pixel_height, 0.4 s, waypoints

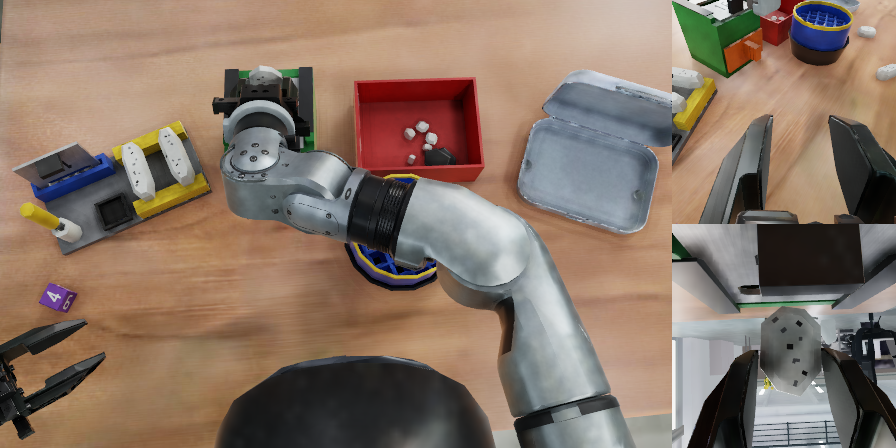R -74 545 295, -6 58 81, -100 -4 -4, 34. L -232 538 24, 79 34 51, 56 -7 -82, 32. Camera 689, 0 97 25, 100 0 0

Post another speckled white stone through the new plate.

R266087138500500499466 L084345151500500500499
